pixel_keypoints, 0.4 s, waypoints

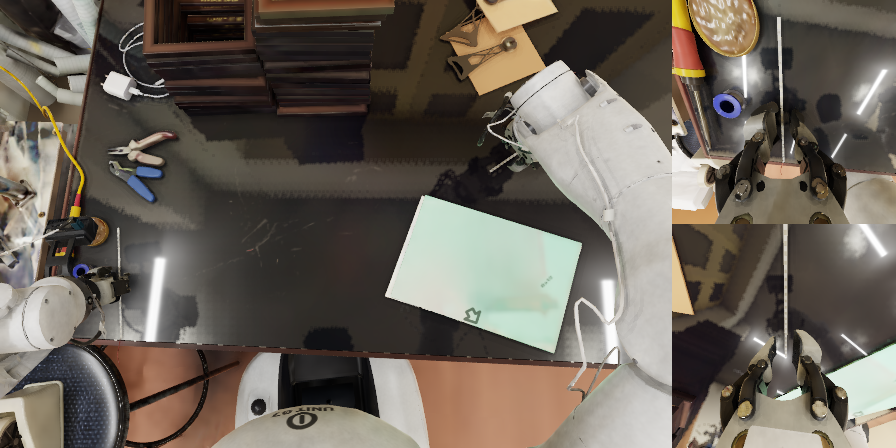R 337 -135 784, 21 4 98, 57 81 -15, 22. L -393 103 756, -3 -7 100, 99 -12 3, 14. Camera 775, 0 -19 -98

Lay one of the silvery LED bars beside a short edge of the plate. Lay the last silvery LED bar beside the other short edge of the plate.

R714352518690367514701387516 L246609500291583500275587500
